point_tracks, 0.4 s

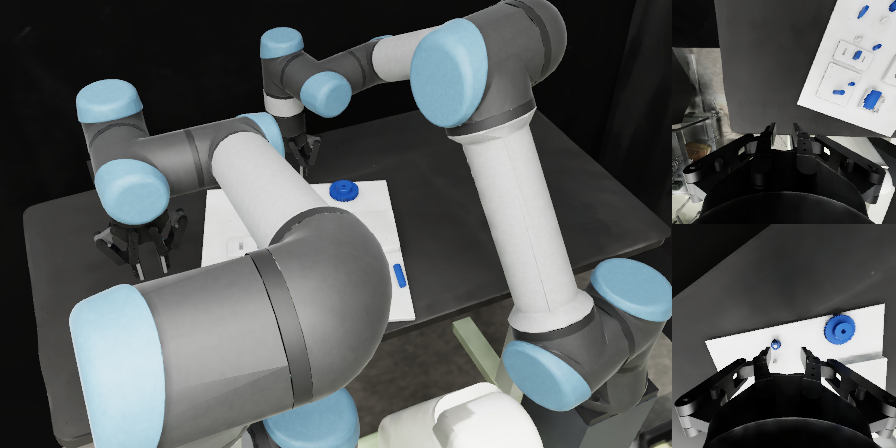R -97 -109 1432, 0 73 68, 99 9 -9, 46. L -279 61 1057, 0 73 68, 91 -28 30, 27. Camera 974, 0 -73 -68
0: (285.7, 121.7, 1.350)
1: (272.5, 169.4, 1.435)
2: (304.5, 172.0, 1.429)
10: (135.0, 204.3, 0.976)
11: (166.0, 259.7, 1.064)
12: (135.2, 268.9, 1.050)

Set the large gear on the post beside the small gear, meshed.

0: (345.6, 126.8, 1.374)
1: (328.9, 173.3, 1.459)
2: (360.7, 175.9, 1.453)
10: (135.0, 204.3, 0.976)
11: (166.1, 259.7, 1.064)
12: (135.1, 269.0, 1.050)
